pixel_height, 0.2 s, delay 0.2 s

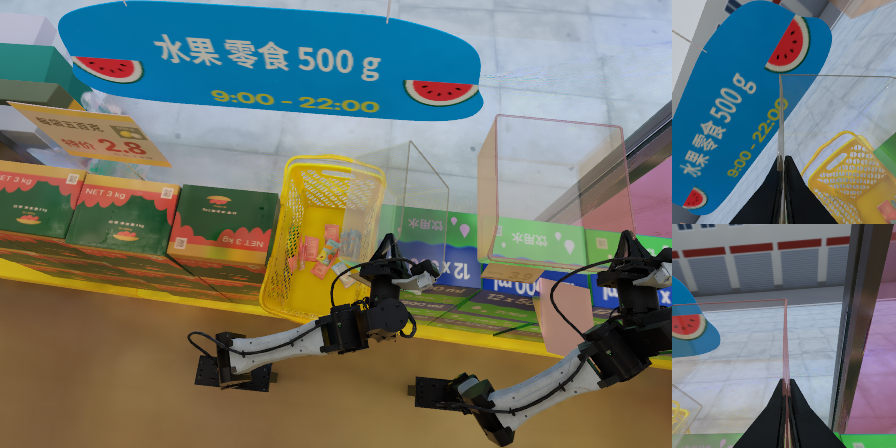R 525 754 250, 9 3 100, 99 6 -9, 3. L 101 833 273, 14 3 99, 56 82 -11, 3. Camera 1408, -1 94 35, 100 1 0

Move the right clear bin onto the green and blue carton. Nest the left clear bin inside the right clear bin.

R628238654500500500497 L397244508491500434497
